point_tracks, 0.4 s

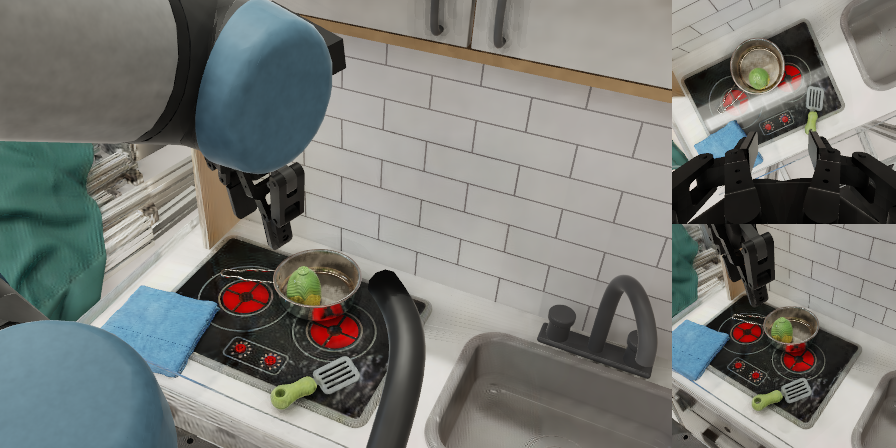R -66 -8 646, 11 71 69, 62 49 -61, 46. Camera 581, 0 -79 -61
0: (232.0, 100.4, 0.563)
1: (239.5, 196.6, 0.666)
2: (282.0, 233.3, 0.626)

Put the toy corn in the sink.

0: (228.7, 126.8, 0.581)
1: (236.5, 216.6, 0.684)
2: (279.4, 252.4, 0.644)
